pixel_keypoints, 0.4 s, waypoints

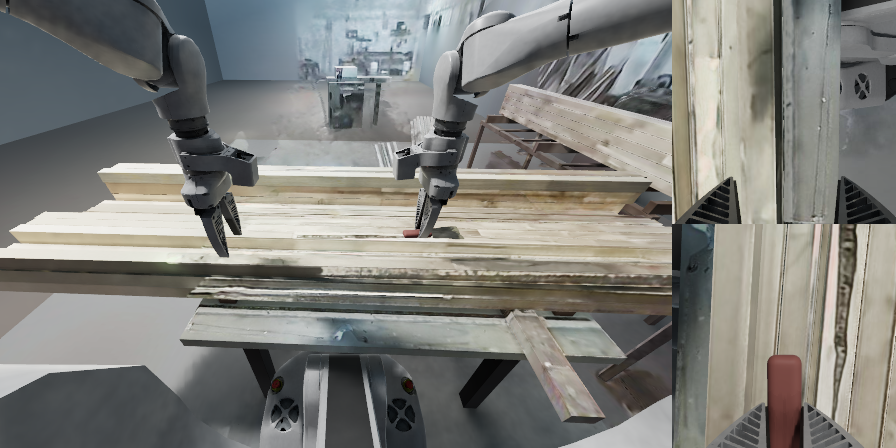R 216 14 621, 0 80 60, -4 -60 80, 22. L -240 38 558, 0 80 60, -4 60 -80, 66. Base. Camera 1377, 0 -81 -59

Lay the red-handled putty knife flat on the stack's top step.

R607436543597501553594494524 L379456500386546495403506505
